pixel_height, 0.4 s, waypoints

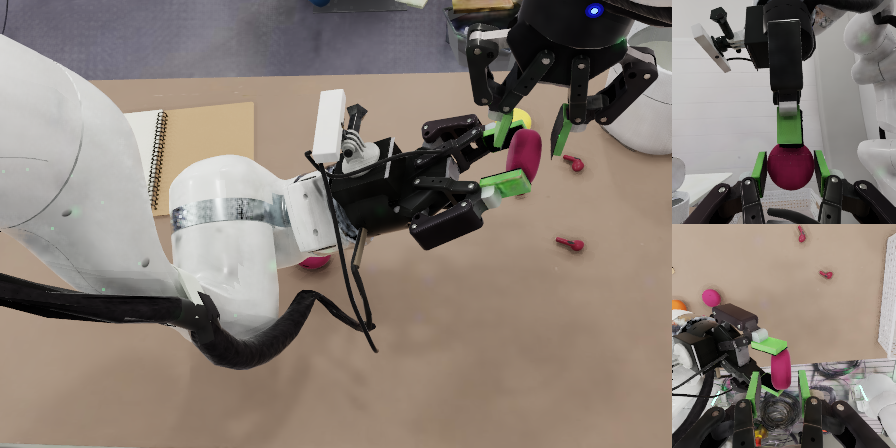R 130 408 406, -12 99 2, 98 12 -18, 42. L 125 436 407, 86 -48 -15, -17 0 -99, 49. Camera 694, -6 78 62, 100 8 0

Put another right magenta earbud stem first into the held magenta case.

R570099293502483500486 L519157258500500500460
